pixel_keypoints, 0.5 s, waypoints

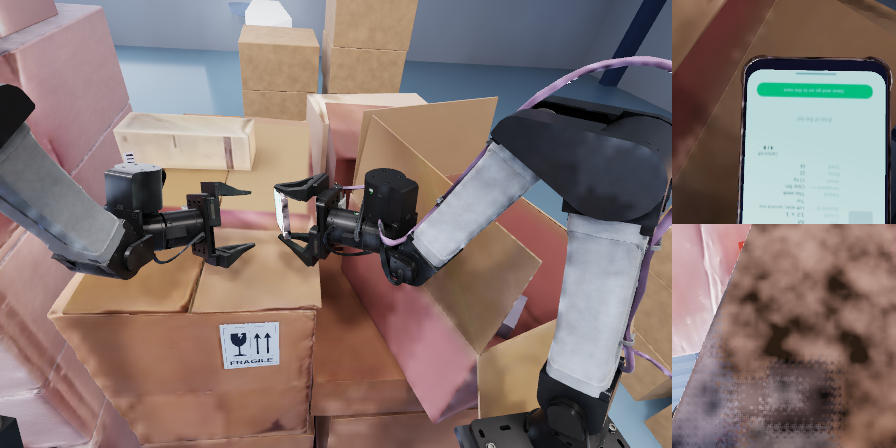R -87 -18 587, -92 -21 33, -1 86 51, 88. L -161 -8 625, 72 -13 68, -4 -99 -15, 89. Camera 520, 8 -77 -64

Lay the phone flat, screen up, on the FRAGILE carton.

R515507500447457518450510483 L344498489412433474418529486
